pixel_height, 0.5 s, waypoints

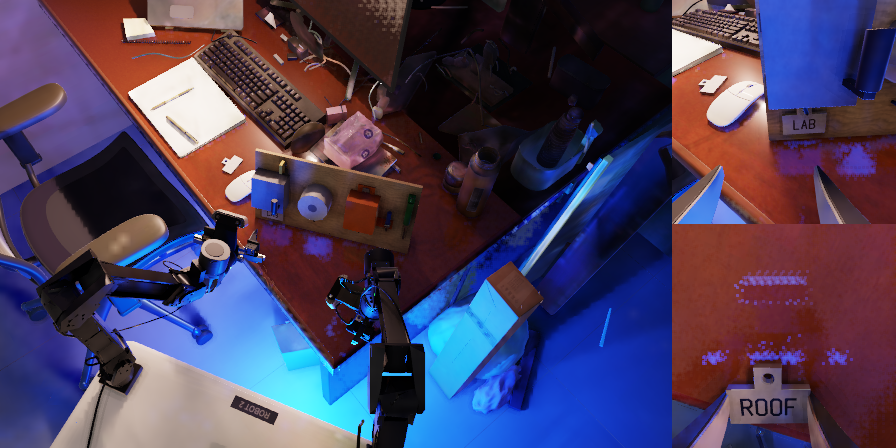R 69 1232 474, -12 99 6, 48 0 88, 55. L -222 1163 674, 29 36 89, 95 2 -32, 63. Camera 1244, 0 86 51, 100 0 0

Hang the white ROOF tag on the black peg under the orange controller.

R367312046507507503459 L225217088475509510499
